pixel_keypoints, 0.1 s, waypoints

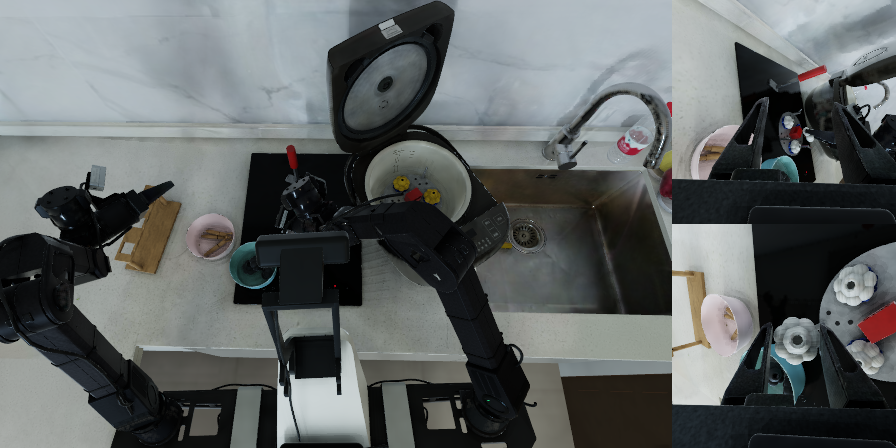R -109 -9 881, -49 -8 87, 83 26 49, 38. L -361 -75 794, 64 -57 52, 54 -15 -83, 51. Camera 1116, -1 -39 -92

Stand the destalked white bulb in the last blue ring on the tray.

R481500499457492512464494490 L277495501333442504327452497
